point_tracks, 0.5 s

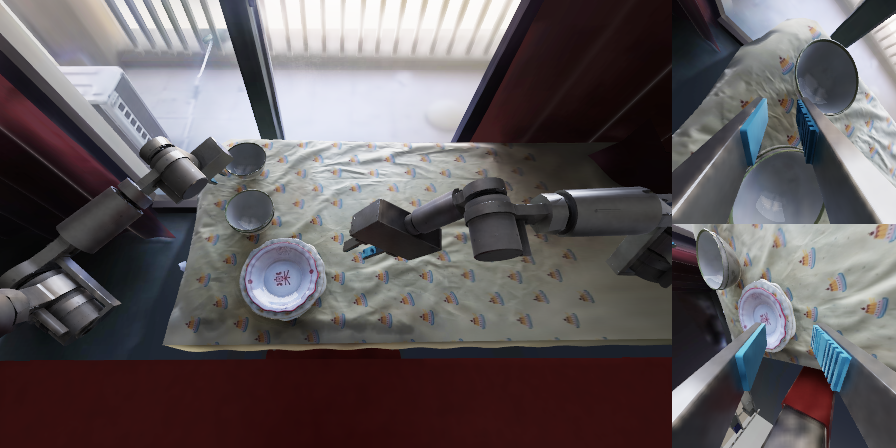R 47 55 627, -50 33 80, 85 36 39, 40. L -319 -129 784, -7 -2 100, 75 -66 3, 26. Base. Head 0 62. Camera 767, 1 -47 -89
0: (395.0, 232.7, 0.531)
1: (346.2, 244.9, 0.615)
2: (369.1, 254.0, 0.639)
10: (199.8, 169.0, 0.665)
11: (224.0, 170.8, 0.785)
12: (211.1, 181.9, 0.783)
base: (0.000, 0.000, 0.000)
head: (0.000, 1.083)

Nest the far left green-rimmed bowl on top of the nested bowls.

0: (395.0, 232.6, 0.531)
1: (346.2, 244.8, 0.615)
2: (369.1, 254.0, 0.639)
10: (206.2, 156.1, 0.693)
11: (228.0, 159.9, 0.814)
12: (215.6, 171.2, 0.811)
base: (0.000, 0.000, -0.001)
